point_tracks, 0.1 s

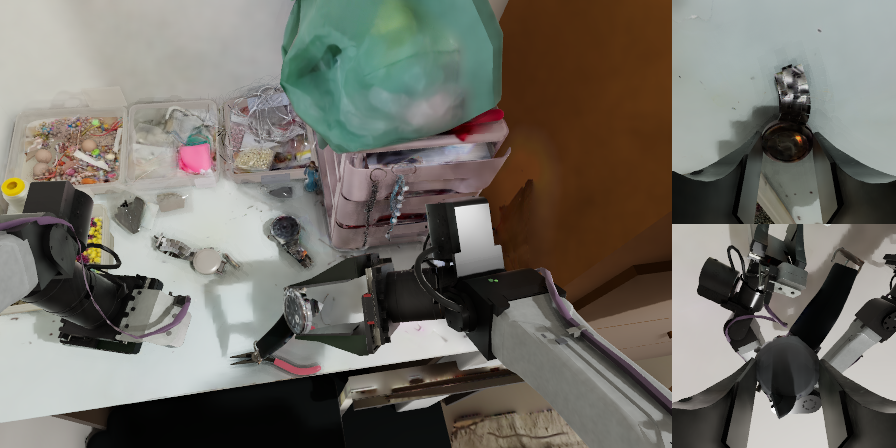R -33 94 521, -95 13 28, 13 99 -5, 49. L -293 136 642, 21 47 86, -17 88 -44, 40. Camera 673, 8 -47 -88
0: (414.6, 299.1, 0.487)
1: (302.2, 277.7, 0.523)
2: (309.8, 340.2, 0.519)
10: (56.7, 293.2, 0.540)
11: (111.6, 346.0, 0.629)
12: (128.3, 302.7, 0.656)

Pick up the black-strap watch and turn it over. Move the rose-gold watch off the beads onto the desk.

0: (414.6, 299.0, 0.487)
1: (304.5, 297.1, 0.522)
2: (307.4, 320.6, 0.520)
10: (58.4, 296.9, 0.539)
11: (120.9, 336.3, 0.634)
12: (126.6, 322.0, 0.643)
